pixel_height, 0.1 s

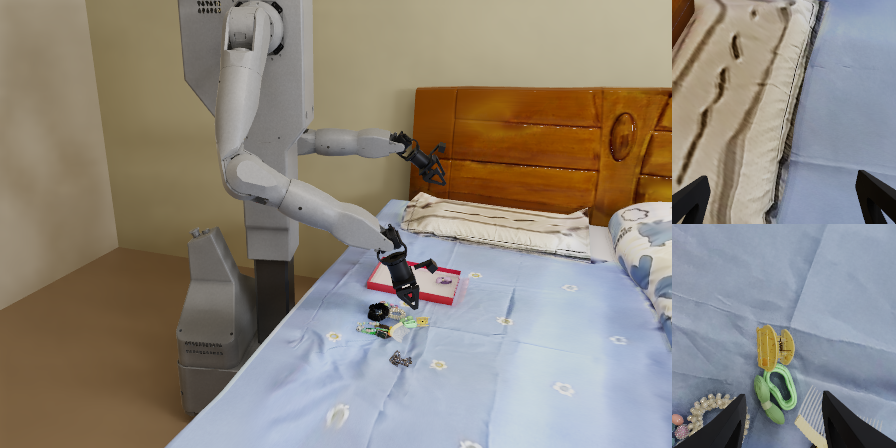R 226 807 1546, 39 92 -1, 0 -1 -100, 47. L 405 607 2171, 78 63 -2, -15 15 -98, 89. Base. Camera 893, 0 34 94, 100 0 0

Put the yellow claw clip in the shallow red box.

R413304080501500499501 B500500500
